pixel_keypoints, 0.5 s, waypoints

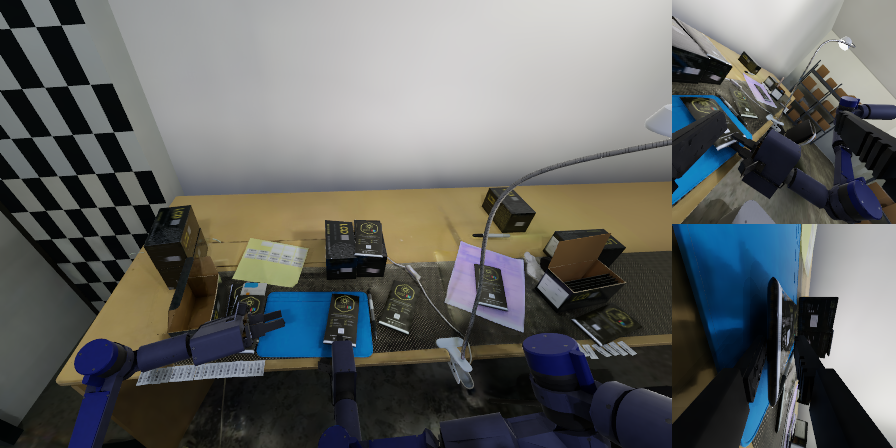R 10 309 750, -6 -39 92, -1 -92 -39, 20. L -124 198 603, 94 -21 26, 24 -11 -96, 82. Base. Camera 744, 1 -77 -64

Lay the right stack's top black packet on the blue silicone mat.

R509749483505696488505674485 L381669500 B500500500
